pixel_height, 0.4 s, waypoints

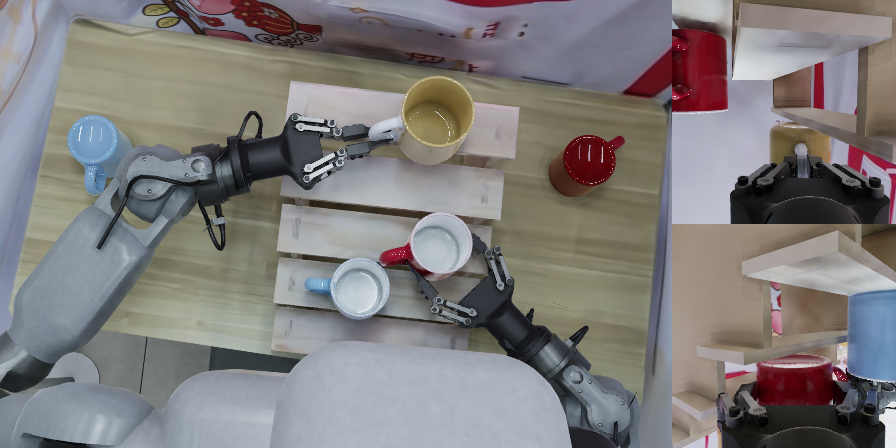R 129 1113 149, -68 1 73, -73 0 -68, 79. L 59 997 270, 98 0 19, -19 1 98, 12. Camera 1320, 0 99 16, 100 0 0

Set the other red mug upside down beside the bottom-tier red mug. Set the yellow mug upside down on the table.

R460259231471514539460 L339128347458484481488
